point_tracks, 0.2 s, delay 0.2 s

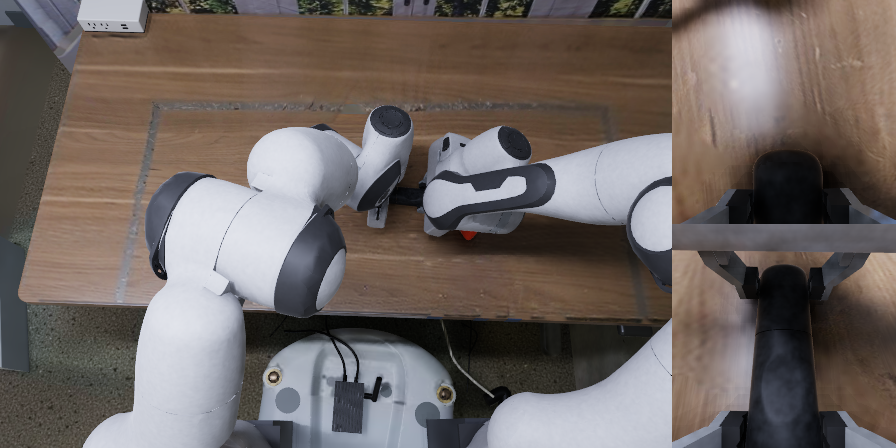R 187 -59 1142, -40 28 87, 12 -93 35, 40. L 92 -71 1141, 0 35 94, 12 -93 35, 38. Camera 1065, 0 -35 -94
0: (457.0, 176.8, 1.037)
1: (422.5, 209.5, 1.131)
2: (424.2, 183.9, 1.152)
10: (383.3, 165.6, 1.029)
11: (380.2, 178.8, 1.151)
12: (377.6, 203.5, 1.131)

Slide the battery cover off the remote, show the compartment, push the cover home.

0: (460.7, 176.6, 1.035)
1: (426.0, 208.4, 1.130)
2: (427.6, 184.6, 1.150)
10: (376.6, 164.1, 1.028)
11: (374.1, 178.4, 1.150)
12: (371.6, 201.0, 1.131)
